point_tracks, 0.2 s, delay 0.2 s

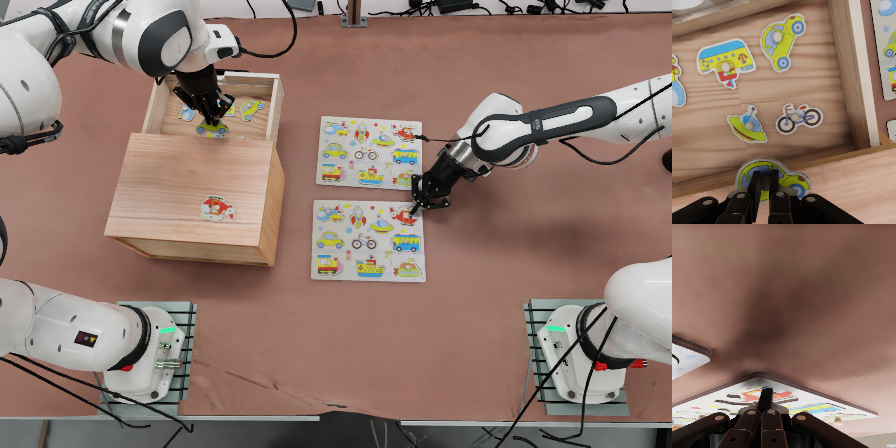R 211 -36 1087, -53 72 45, 70 67 -24, 0. L -281 -238 915, -4 43 90, 95 31 -10, 12. Camera 1041, -2 -31 -95
0: (442.7, 176.3, 1.032)
1: (411.3, 208.2, 1.089)
2: (416.8, 213.1, 1.084)
10: (198.3, 79.6, 0.807)
11: (218.7, 121.4, 0.913)
12: (205.8, 117.5, 0.916)

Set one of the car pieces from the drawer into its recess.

0: (438.0, 178.0, 1.053)
1: (407.1, 209.1, 1.110)
2: (412.5, 213.9, 1.105)
10: (233.1, 110.8, 0.770)
11: (249.6, 149.2, 0.878)
12: (241.0, 146.7, 0.880)
